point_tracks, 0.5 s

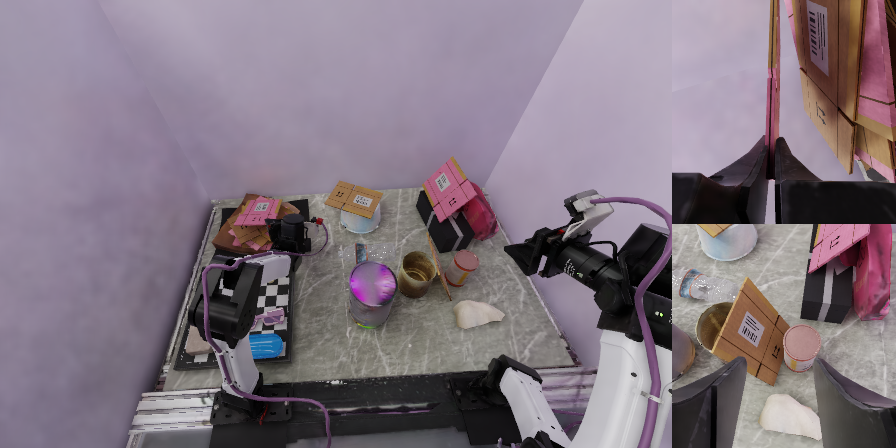R 385 42 565, -29 -47 83, 95 -27 18, 48. L -218 -8 895, -39 -48 79, 3 85 53, 5. Camera 826, -3 -63 -78
0: (581.0, 281.7, 0.466)
1: (507.3, 248.9, 0.559)
2: (534.1, 239.6, 0.571)
10: (277.7, 240.7, 0.800)
11: (270.3, 224.8, 0.901)
12: (269.1, 218.4, 0.888)

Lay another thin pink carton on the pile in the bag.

0: (580.9, 281.7, 0.466)
1: (507.2, 248.9, 0.560)
2: (534.0, 239.6, 0.572)
10: (278.1, 243.1, 0.822)
11: (269.1, 225.5, 0.917)
12: (267.9, 220.6, 0.906)
